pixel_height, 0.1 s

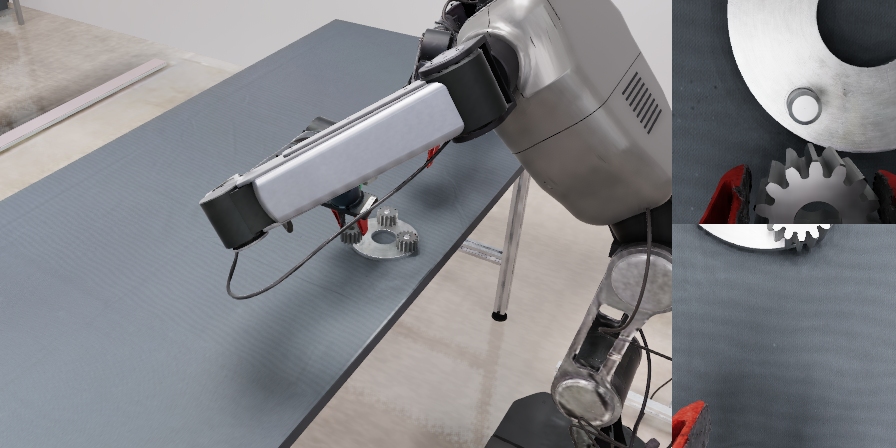R 164 762 1341, -19 94 -28, -84 -1 54, 62. L 33 809 1160, 19 94 27, 84 -1 -54, 41. Camera 874, 0 57 82, 100 0 0

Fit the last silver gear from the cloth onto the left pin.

R415157112500500500501 L351223070501501501487
